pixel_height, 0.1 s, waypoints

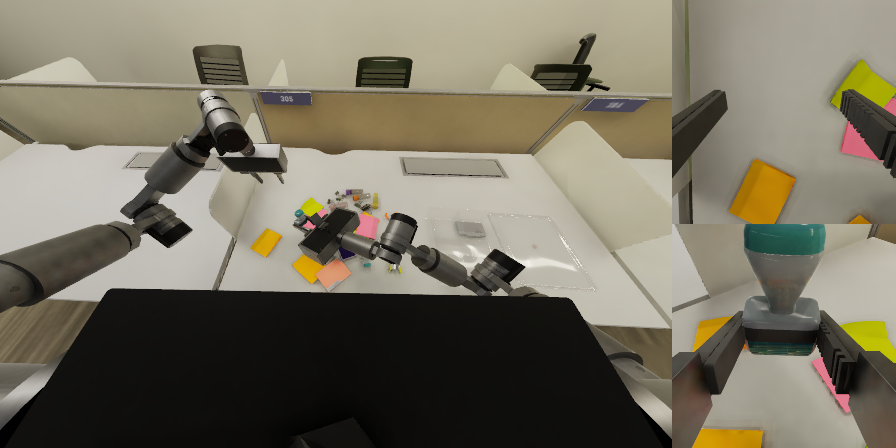R -109 495 324, -71 43 56, 62 1 78, 37. L -222 466 475, 1 94 33, 100 0 -2, 68. Base. Head 0 58. Camera 637, 0 84 54, 100 0 0

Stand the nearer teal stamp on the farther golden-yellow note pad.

R297221130499504500489 L272181170500499500501 B499500499 E500499
